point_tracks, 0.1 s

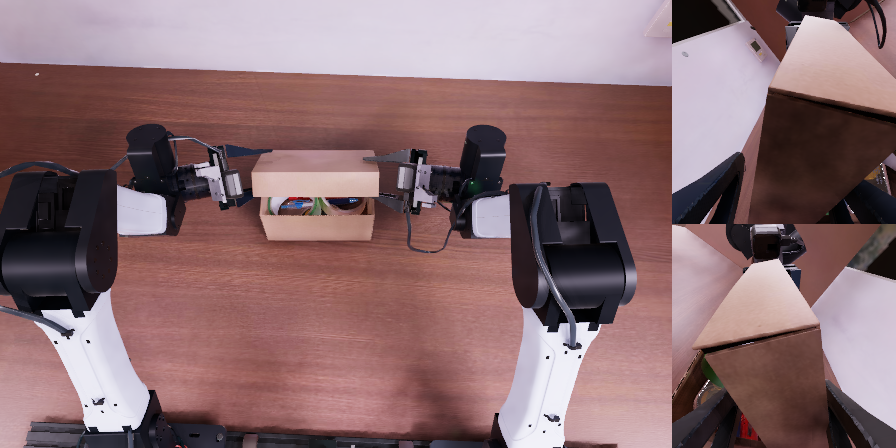R 54 -79 783, -99 -11 13, 9 -98 -18, 54. L -113 -92 792, 97 -19 17, 16 97 19, 53. Camera 802, 0 -45 -89
0: (443.2, 183.7, 0.768)
1: (366.8, 198.4, 0.789)
2: (371.4, 153.5, 0.776)
10: (194.6, 181.8, 0.771)
11: (272.2, 190.5, 0.798)
12: (263.9, 146.8, 0.785)

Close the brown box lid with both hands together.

0: (464.5, 177.6, 0.759)
1: (386.8, 189.2, 0.791)
2: (393.3, 144.2, 0.774)
10: (176.5, 178.2, 0.762)
11: (255.3, 187.3, 0.797)
12: (247.0, 143.1, 0.779)
